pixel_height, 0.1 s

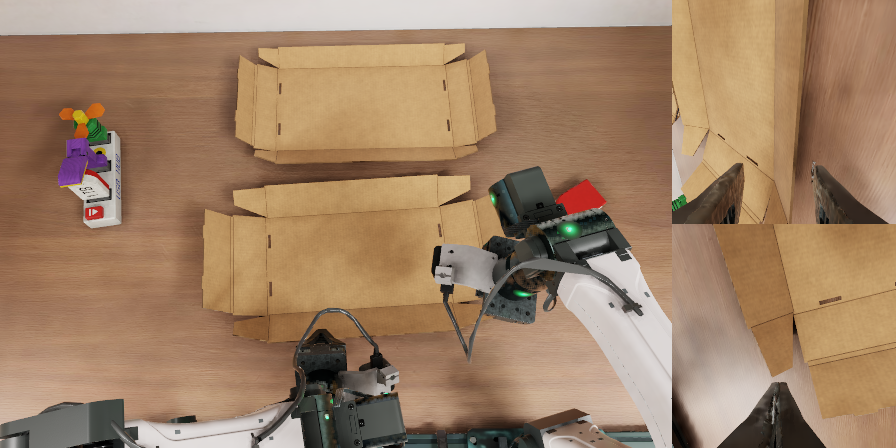R 201 757 179, -13 99 2, 21 1 98, 0. L -31 822 115, -4 74 68, 5 68 -73, 40. Camera 886, -1 94 35, 100 1 0

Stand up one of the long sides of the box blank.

R486294128500500500500 L316348046510498504498
